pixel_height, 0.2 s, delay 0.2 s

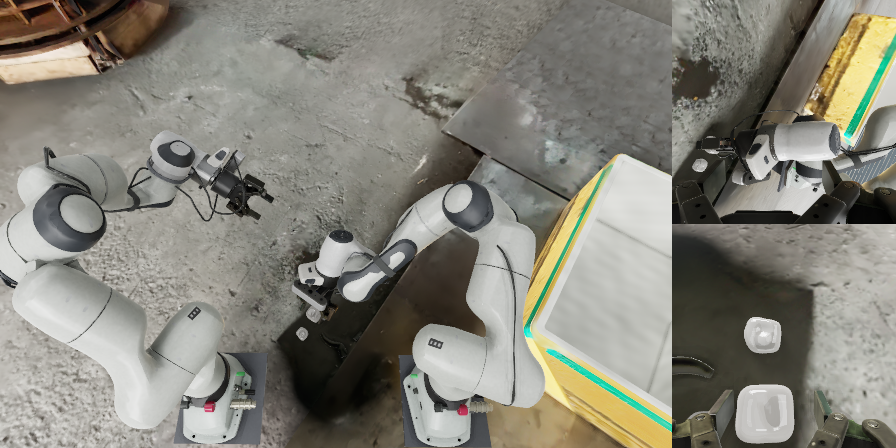R -82 1282 347, -30 86 -41, -81 0 59, 72. L -208 988 587, 81 47 -35, 55 -82 18, 87. Camera 1302, 0 88 48, 100 0 0

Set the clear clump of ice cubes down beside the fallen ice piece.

R316302095501500500515 L266210314500500500501
